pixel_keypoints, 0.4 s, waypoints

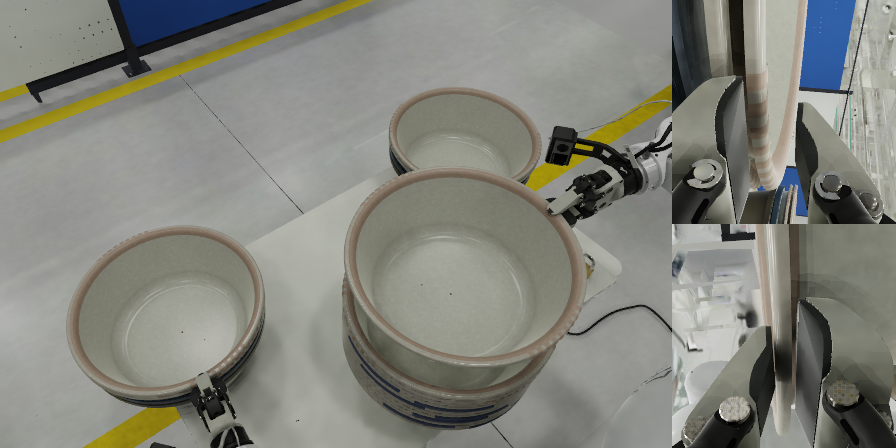R 349 -20 853, -89 42 -16, 12 56 82, 9. L -221 265 891, -49 -58 65, -7 -72 -70, 20. Camera 1043, 0 -62 -78

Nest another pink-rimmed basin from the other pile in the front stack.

R758482565703520572700530562 L391814499362715497369735501
